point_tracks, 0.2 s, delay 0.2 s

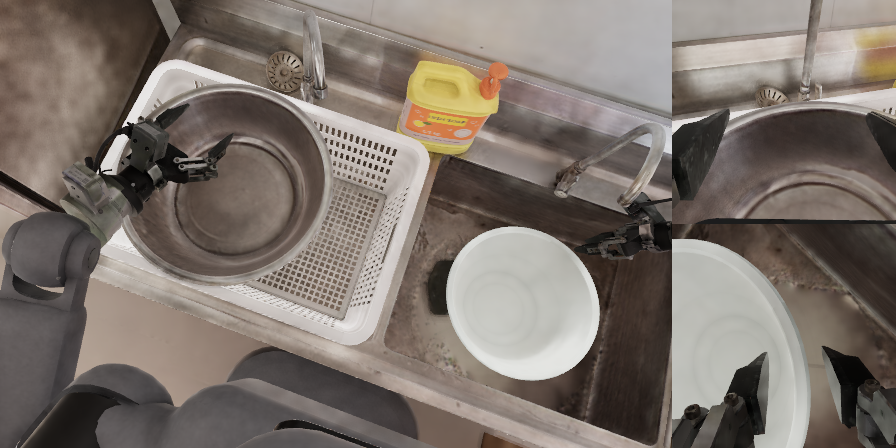R 499 42 932, -44 14 89, 79 -42 46, 38. L -202 -164 741, 52 -68 52, 83 55 -12, 88. Camera 1078, 3 -28 -96
0: (647.0, 238.1, 0.826)
1: (577.2, 251.5, 0.919)
2: (593.0, 238.8, 0.946)
10: (154.7, 167.0, 0.678)
11: (236.5, 138.6, 0.734)
12: (182.4, 103.4, 0.747)

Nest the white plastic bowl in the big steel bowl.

0: (654.5, 242.0, 0.822)
1: (587.8, 261.5, 0.917)
2: (603.8, 248.7, 0.942)
